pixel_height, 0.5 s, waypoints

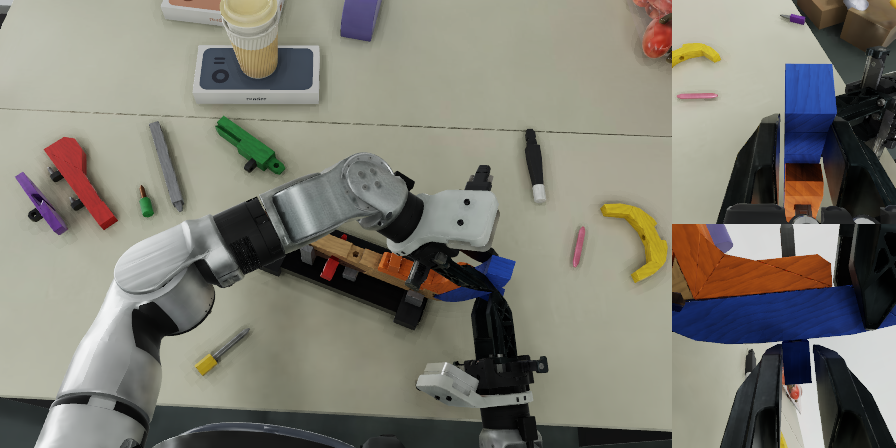R 164 588 178, -8 -17 98, 38 -92 -12, 14. L 158 541 188, 81 48 -33, -38 1 -93, 20. Camera 683, 0 91 41, 100 0 0

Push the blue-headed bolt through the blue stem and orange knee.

R517311084498506494486 L488270143500498501488
